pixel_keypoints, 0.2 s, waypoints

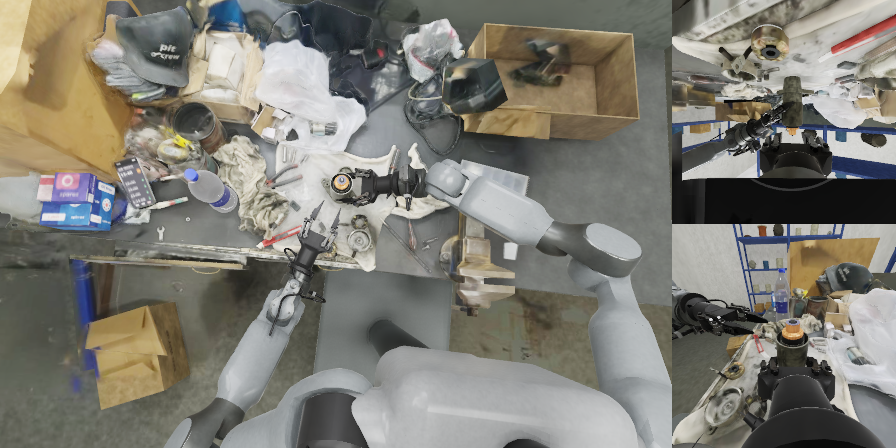R 8 -100 1012, -87 4 49, 5 -99 16, 63. L -14 -43 924, 43 -88 21, -90 -42 7, 49. Camera 1065, 0 -17 -99

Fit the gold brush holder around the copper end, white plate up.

R541443500502467501503430499 L476570508476501523509519522
